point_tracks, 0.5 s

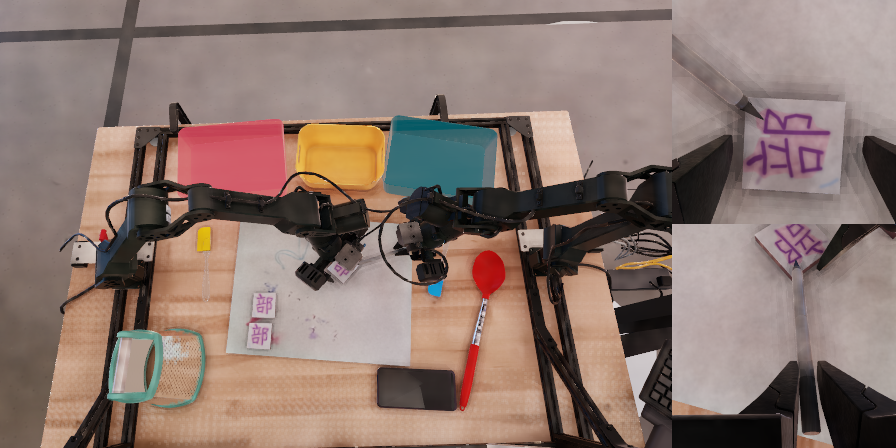R 138 57 936, -54 38 76, -20 -93 32, 8. L 12 93 972, 31 53 79, -63 74 -25, 69. Camera 972, -2 -33 -94
0: (439.8, 229.9, 0.846)
1: (401.6, 256.4, 0.932)
2: (398.4, 244.2, 0.941)
10: (323.7, 238.4, 0.877)
11: (328.8, 280.7, 0.961)
12: (353.5, 250.4, 0.983)

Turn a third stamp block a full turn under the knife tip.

0: (439.8, 229.9, 0.846)
1: (401.1, 254.7, 0.933)
2: (398.8, 245.9, 0.939)
10: (318.3, 257.1, 0.855)
11: (346.6, 284.8, 0.947)
12: (336.0, 247.0, 0.978)
